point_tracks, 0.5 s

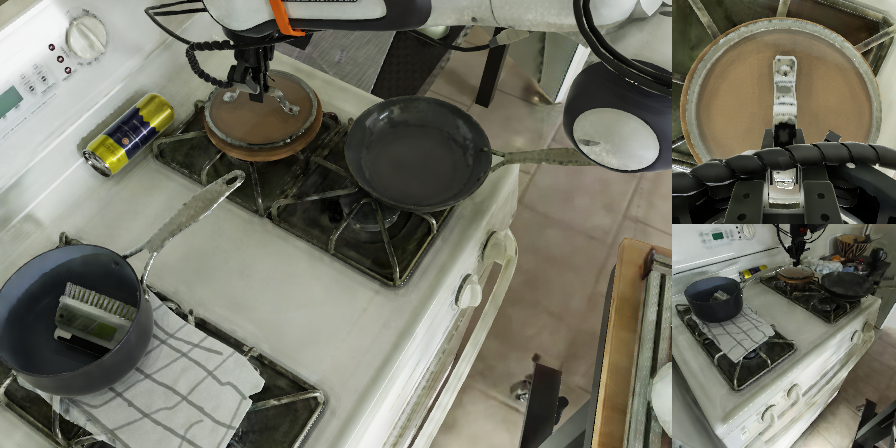R -115 -199 959, 0 56 83, 28 -80 53, 17. Camera 785, 0 -55 -84
0: (249.8, 24.1, 0.859)
1: (254.3, 98.5, 0.949)
2: (262.7, 81.5, 0.969)

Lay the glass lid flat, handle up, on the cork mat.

0: (249.9, 24.0, 0.858)
1: (256.4, 94.5, 0.952)
2: (261.0, 85.2, 0.963)
